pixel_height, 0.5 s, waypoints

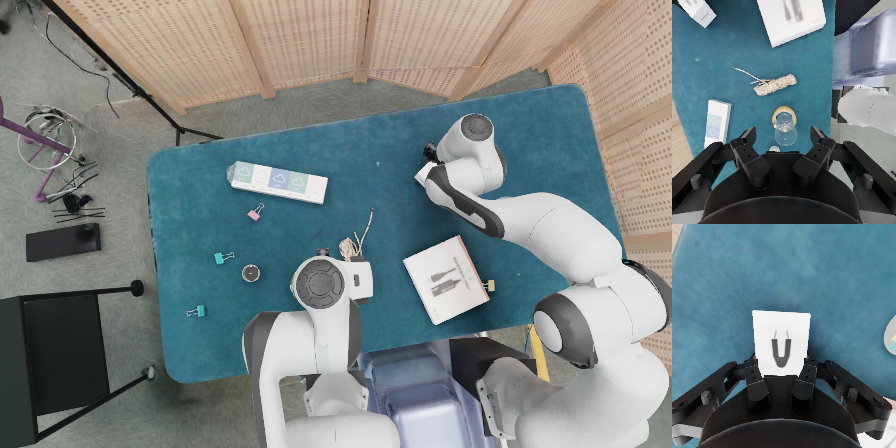R 308 1147 306, 0 100 -1, 71 -1 -71, 55. L -19 887 -26, 1 100 -2, 9 -2 -100, 85. Camera 1181, 0 99 12, 100 0 0

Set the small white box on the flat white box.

R442167071502502500460
